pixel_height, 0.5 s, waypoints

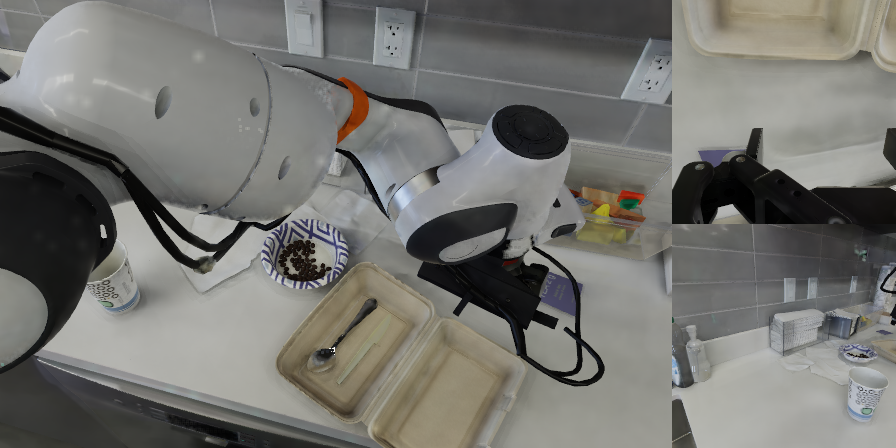R 216 627 420, 12 98 16, -83 1 56, 89. Camera 735, 0 76 65, 100 0 0

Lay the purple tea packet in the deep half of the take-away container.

R565271068508492496501
